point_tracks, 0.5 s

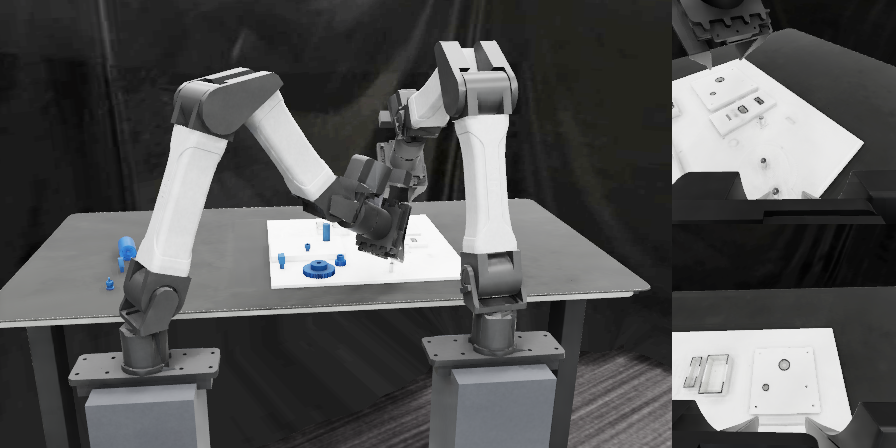R 132 -55 1410, -7 39 92, 100 -1 9, 47. L 106 62 1238, 50 21 84, 83 17 -54, 31. Camera 496, 0 -95 -32
0: (407.9, 172.6, 1.299)
1: (382.4, 198.6, 1.407)
2: (413.7, 198.3, 1.413)
10: (363.1, 245.5, 1.137)
11: (404.8, 260.0, 1.224)
12: (381.2, 254.6, 1.251)

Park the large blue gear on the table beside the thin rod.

0: (493.3, 157.6, 1.220)
1: (453.2, 188.8, 1.318)
2: (484.2, 186.3, 1.336)
10: (302.6, 211.4, 1.140)
11: (343.3, 256.7, 1.203)
12: (313.6, 248.4, 1.244)
